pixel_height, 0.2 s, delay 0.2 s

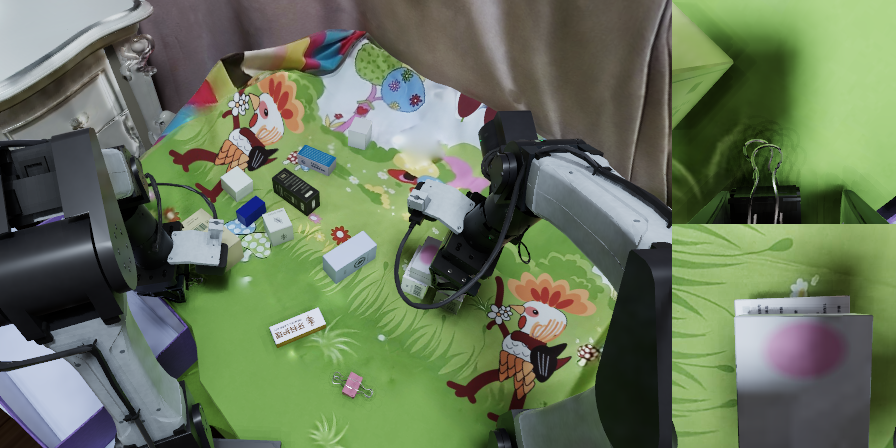R 164 596 383, -24 95 19, 48 -5 87, 89. L -237 682 391, 17 98 1, 7 0 -100, 46. Camera 698, 0 80 60, 100 0 0

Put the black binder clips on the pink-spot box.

R457242128504500500501 L180279016500498501493
